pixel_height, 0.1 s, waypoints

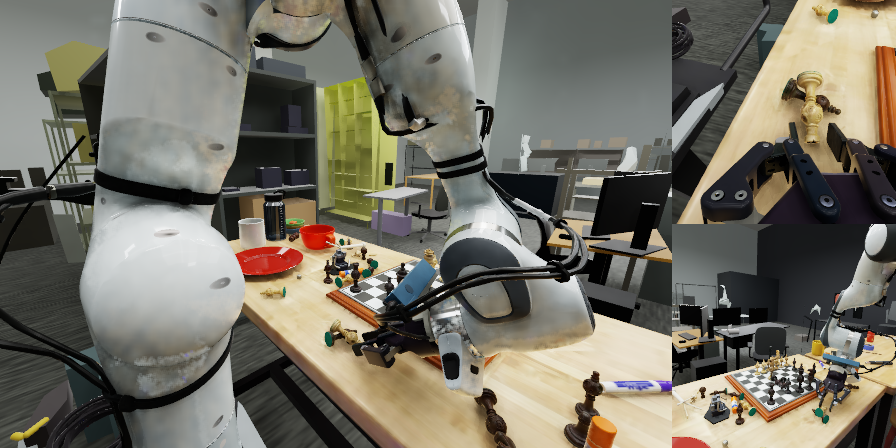R 51 351 450, -70 54 47, 56 0 83, 36. Camera 370, 0 25 97, 100 0 0

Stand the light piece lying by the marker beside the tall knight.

R363342020500500501501
